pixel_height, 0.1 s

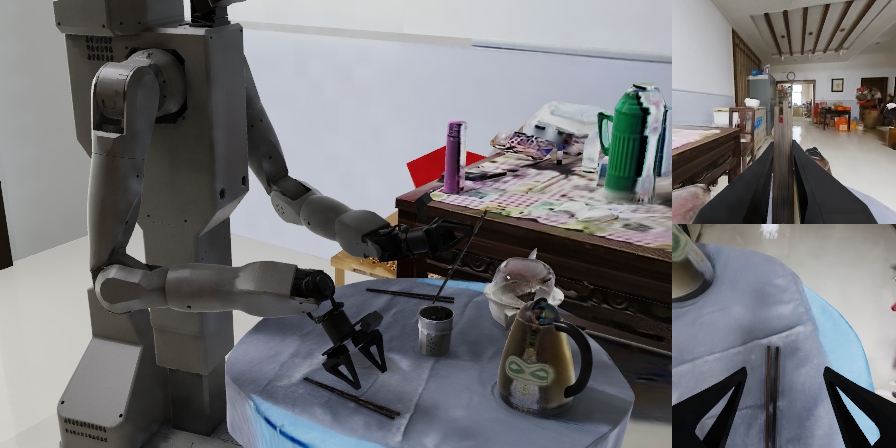R 69 849 1416, 54 72 -44, -62 0 -78, 89. L 301 620 1658, 84 -34 -42, -45 -1 -89, 21. Camera 941, 0 34 94, 100 0 0

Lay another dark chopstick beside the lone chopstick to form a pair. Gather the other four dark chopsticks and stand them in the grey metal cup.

R369375092500500500501 L467241294501500500479
